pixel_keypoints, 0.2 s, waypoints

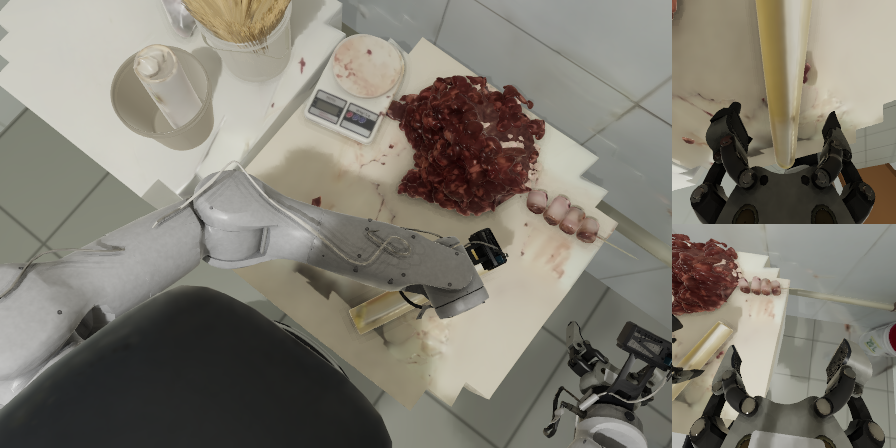R 432 185 771, 41 -56 72, 88 46 -14, 121. L 189 114 931, 12 15 98, 43 88 -19, 101. Camera 996, 0 -21 -98

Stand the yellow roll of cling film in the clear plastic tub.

R772768500 L607583533613630529585549528
